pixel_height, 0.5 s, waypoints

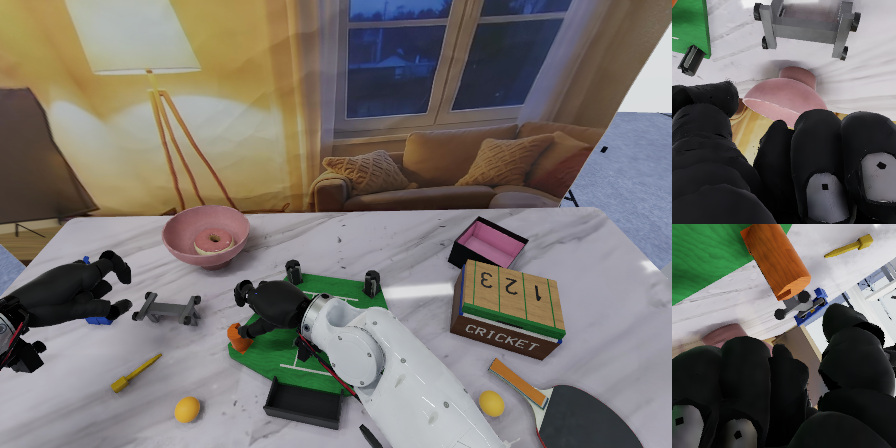R -173 512 287, -76 62 -19, 25 0 -97, 42, tips -63 -105 192, -52 -158 205, -50 -116 104, -25 -109 113, -14 -106 107. L -364 432 288, 60 72 33, -43 -6 90, 36, tips -25 114 210, -11 150 211, -23 116 122, -2 110 119, 11 106 111. Camera 619, -1 69 72, 100 2 0

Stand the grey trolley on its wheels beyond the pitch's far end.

R248317106499501500504t501499500 L122315129524444478499
